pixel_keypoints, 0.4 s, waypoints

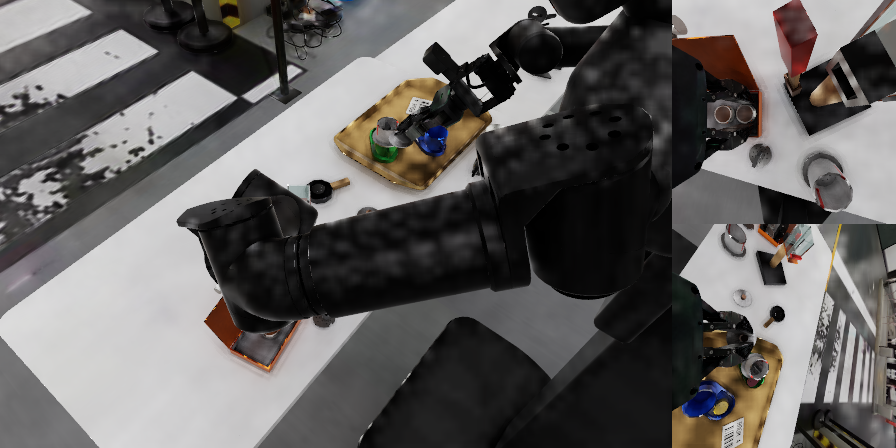R 160 -218 1126, -64 30 71, 31 -74 60, 15. L -114 174 1004, 0 61 79, 89 35 -27, 39. Camera 918, 0 -62 -79

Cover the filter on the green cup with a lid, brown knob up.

R597309540558347542559340533 L441580500451627505443622494
